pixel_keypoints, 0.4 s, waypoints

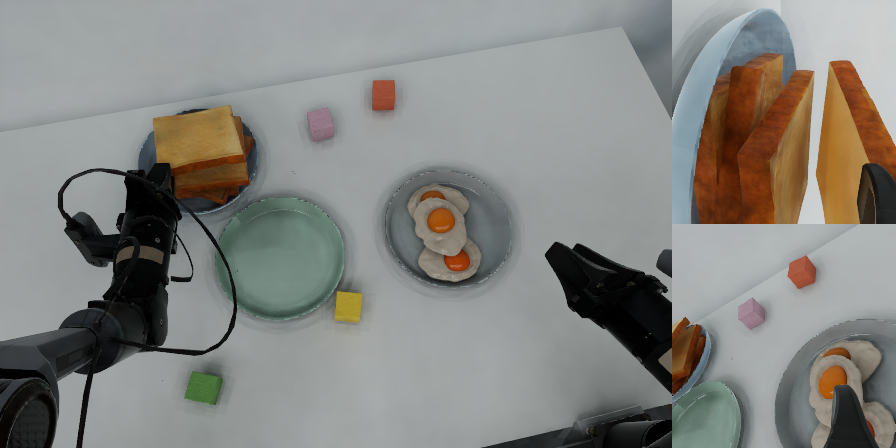R 258 34 555, -41 -62 66, 81 7 58, 35. L -232 -65 670, -6 -78 62, -1 -62 -79, 8. Camera 697, 0 -37 -93

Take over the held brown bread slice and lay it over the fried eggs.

R765612509667487479678507496 L308533433343405436348424433
